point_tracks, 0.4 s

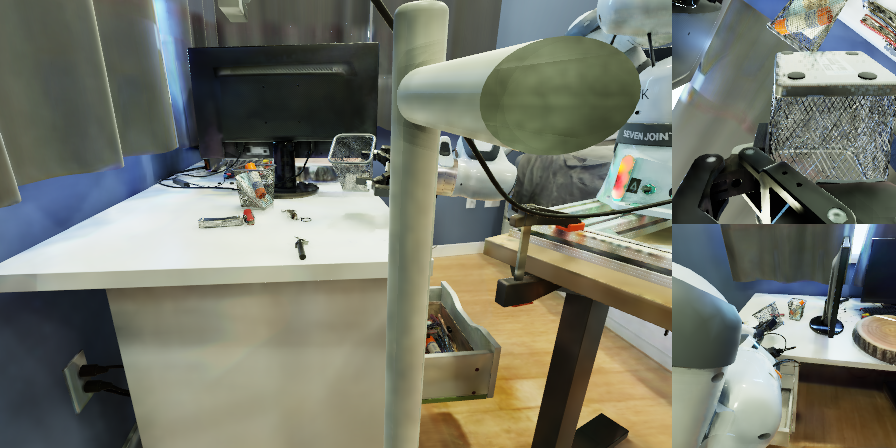R 54 -134 837, -98 -14 13, -19 79 -58, 82. Camera 250, 0 -95 -31
0: (410.4, 173.1, 0.821)
1: (362.2, 152.7, 0.867)
2: (355.7, 182.7, 0.807)

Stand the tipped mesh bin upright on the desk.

0: (415.4, 185.1, 0.822)
1: (367.3, 173.2, 0.873)
2: (362.6, 178.3, 0.817)
